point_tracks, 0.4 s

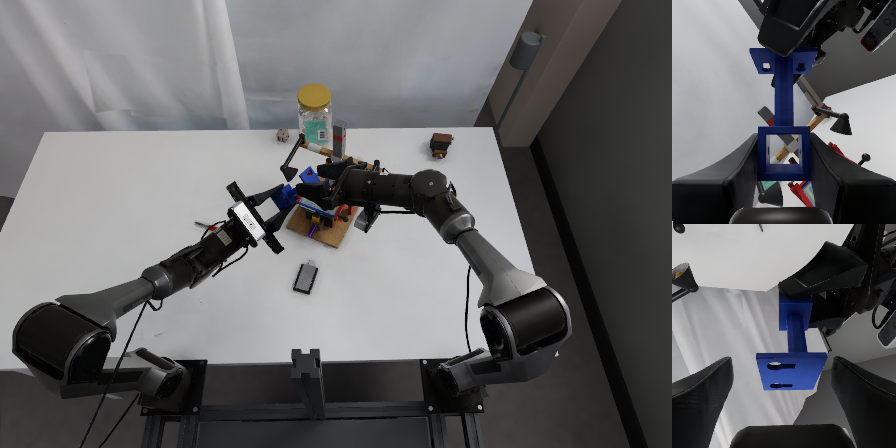R -43 -83 781, -90 -14 41, -43 50 -75, 77. L -105 -52 817, 73 -60 34, 54 80 25, 36. Camera 951, 1 -50 -87
0: (372.2, 187.4, 0.732)
1: (324.9, 170.4, 0.818)
2: (301.2, 191.9, 0.745)
10: (234.9, 234.3, 0.776)
11: (291.4, 209.4, 0.824)
12: (275.4, 186.6, 0.810)

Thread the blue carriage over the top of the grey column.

0: (372.5, 189.3, 0.727)
1: (325.2, 171.6, 0.814)
2: (301.0, 194.1, 0.740)
10: (234.9, 234.3, 0.776)
11: (286.3, 202.1, 0.819)
12: (280.6, 194.0, 0.814)
